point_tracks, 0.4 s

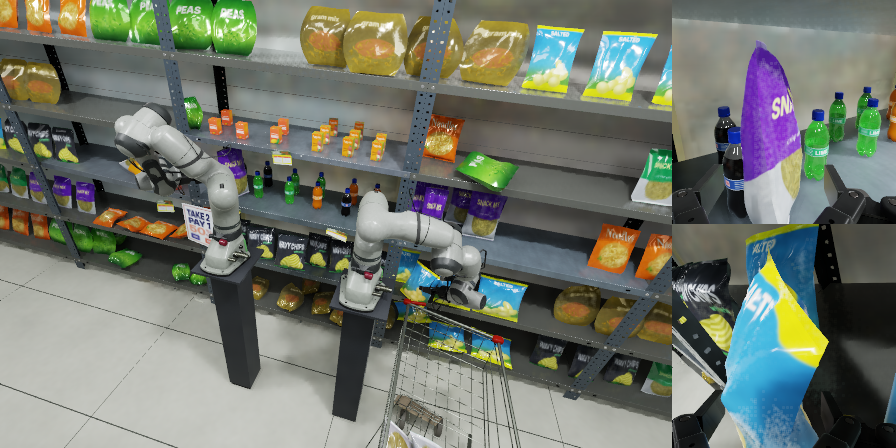R 489 348 1894, -55 -6 83, 82 12 56, 80. L -674 -265 1840, 72 -22 66, 68 44 -59, 83. Camera 1415, 6 -83 -56
0: (443.0, 292.5, 1.795)
1: (418.9, 287.5, 1.866)
2: (431.4, 287.8, 1.922)
10: (186.5, 177.1, 1.760)
11: (213.7, 177.7, 1.809)
12: (204.7, 170.8, 1.870)

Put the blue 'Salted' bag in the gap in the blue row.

0: (444.3, 293.0, 1.787)
1: (420.1, 287.9, 1.860)
2: (432.5, 288.2, 1.915)
